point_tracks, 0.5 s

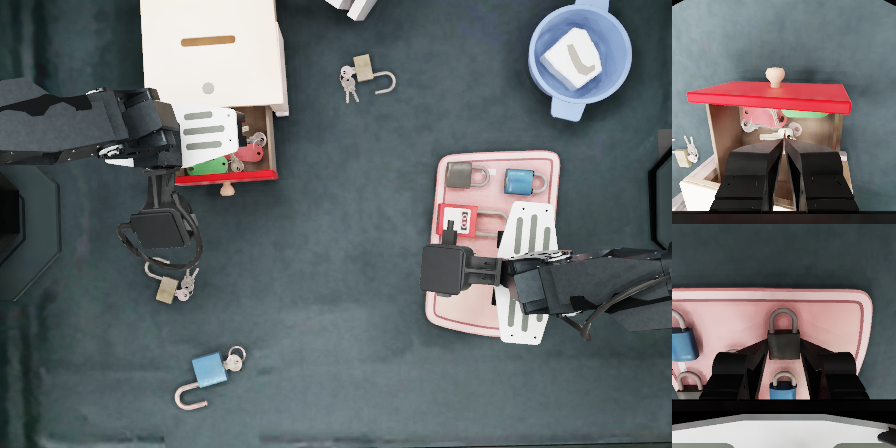R 206 51 848, 0 -2 100, -8 100 2, 31. L -144 -96 812, 27 -4 96, -96 6 27, 1. Camera 869, 0 2 -100
0: (537.4, 275.6, 0.728)
1: (510.3, 245.3, 0.848)
2: (506.6, 287.5, 0.848)
10: (155.6, 130.5, 0.696)
11: (201.4, 140.4, 0.815)
12: (218.2, 138.7, 0.809)

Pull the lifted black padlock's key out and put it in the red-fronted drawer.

0: (537.2, 275.6, 0.728)
1: (510.9, 239.3, 0.847)
2: (506.0, 293.9, 0.849)
10: (154.8, 130.4, 0.695)
11: (196.0, 140.8, 0.815)
12: (224.6, 137.9, 0.805)
